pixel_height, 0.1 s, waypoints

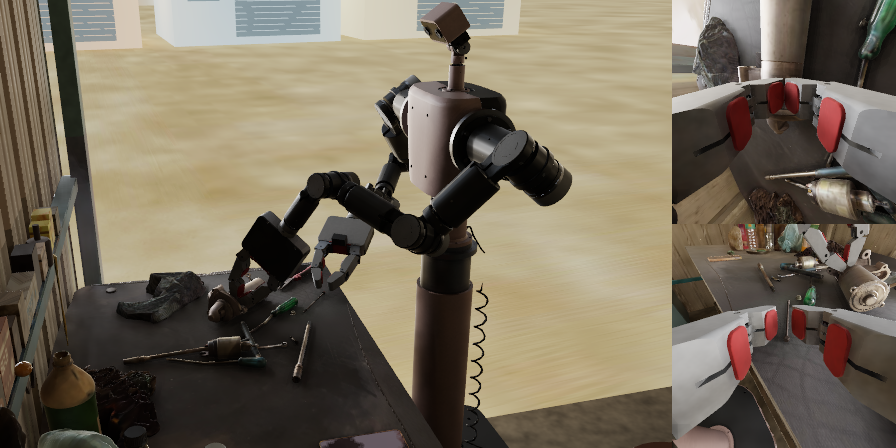R -33 822 1766, -31 37 -88, -94 0 34, 23. L -249 802 1633, -50 82 28, 72 58 -39, 11. Base. Camera 856, 0 34 94, 100 0 0

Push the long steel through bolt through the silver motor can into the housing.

R324285032500501501499 L239299054499500499499 B500500500
